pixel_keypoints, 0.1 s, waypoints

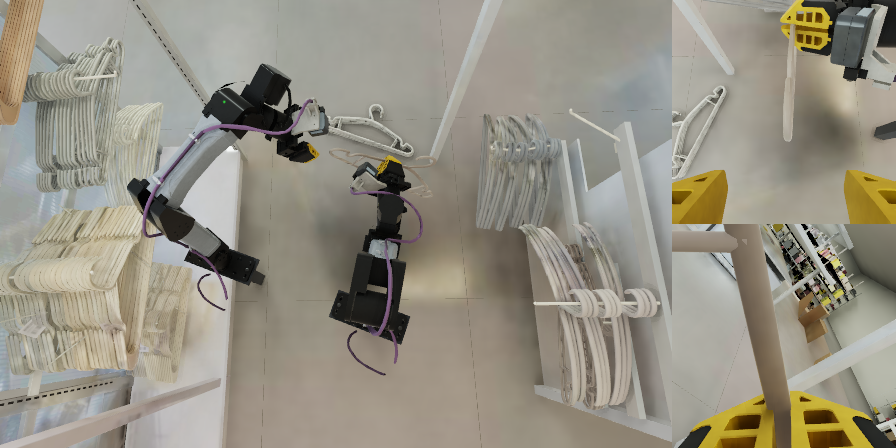R 137 -166 1019, 5 -95 32, 51 -25 -82, 3. L -50 -195 925, 70 18 69, 1 96 -26, 55. Camera 1543, -6 -27 -96

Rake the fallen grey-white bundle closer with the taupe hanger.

R551468497549405491552402497 L441350503482398502482359501
